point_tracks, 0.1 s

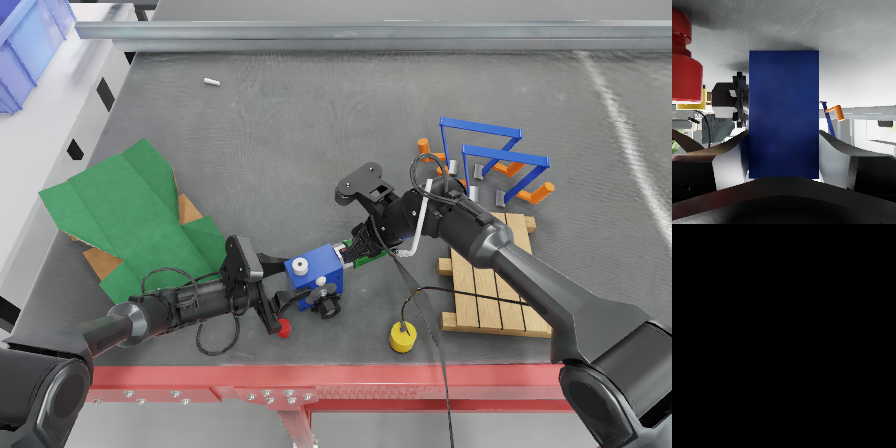R 57 19 736, -29 20 94, -76 54 -35, 22. L -69 95 753, 86 -16 49, -43 -74 52, 54. Camera 746, -1 -57 -82
0: (400.3, 220.5, 0.623)
1: (378.9, 228.2, 0.743)
2: (360.5, 242.0, 0.728)
10: (228.5, 295.1, 0.693)
11: (288.2, 261.9, 0.772)
12: (304.7, 296.3, 0.734)

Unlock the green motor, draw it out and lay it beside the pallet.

0: (418.2, 215.4, 0.625)
1: (393.0, 225.6, 0.743)
2: (384.2, 232.0, 0.737)
10: (228.8, 295.5, 0.693)
11: (293.2, 272.0, 0.760)
12: (300.5, 287.6, 0.743)
